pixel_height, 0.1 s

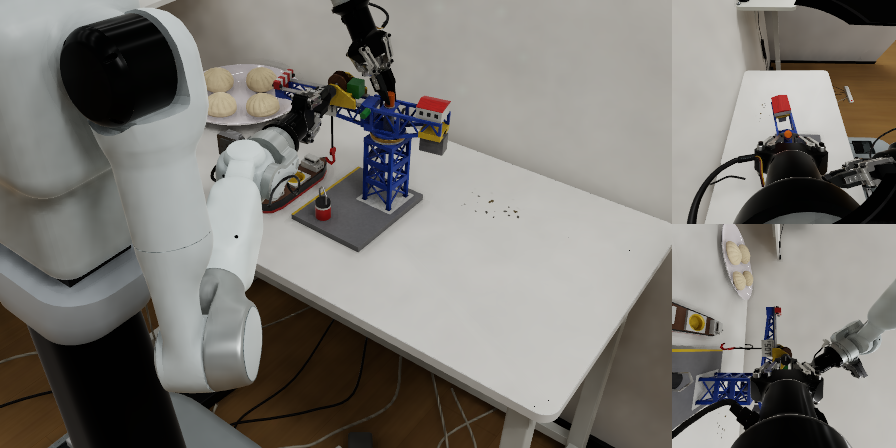R -16 672 1259, 43 0 90, 2 -100 -1, 22. L 97 682 1260, 39 87 -31, -62 0 -78, 18. Camera 919, 0 61 79, 100 0 0

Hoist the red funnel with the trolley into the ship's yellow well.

R333100247500480498498 L390098237500500500497
